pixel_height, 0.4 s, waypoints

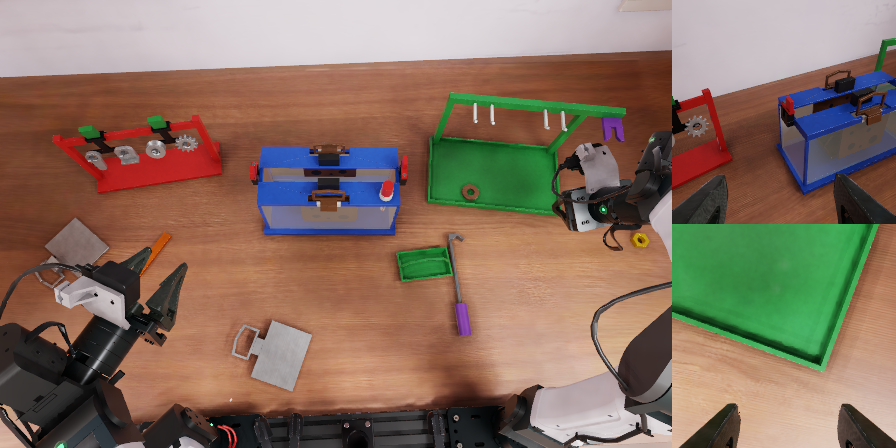R 411 705 301, -9 92 38, 97 0 24, 44. L -229 548 151, 39 20 90, 91 1 -40, 50. Camera 797, 0 94 35, 100 0 0

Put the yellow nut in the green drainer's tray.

R668227105477492493501 L162264249500500500499
